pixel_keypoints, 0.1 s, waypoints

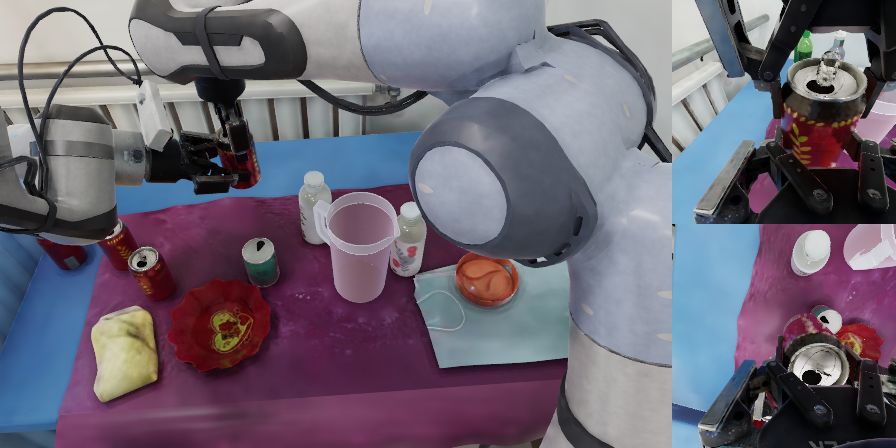R -173 -135 801, 2 63 78, 40 71 -58, 67. L -170 -108 834, 84 -2 54, 40 70 -59, 66. Camera 818, -2 -64 -77

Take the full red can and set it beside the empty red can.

R387297499397373484404398513 L338405499409424513402397487
